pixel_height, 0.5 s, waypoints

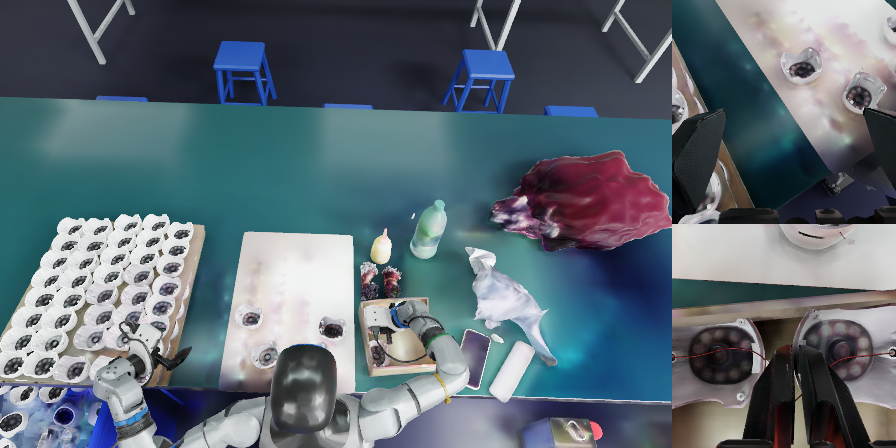R 141 1124 413, -50 87 1, -4 -4 100, 4. L -360 948 321, 44 57 69, 85 -2 -52, 82. Camera 1180, 2 82 57, 100 -2 0

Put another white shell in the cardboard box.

R376332044500499499496 L175340232
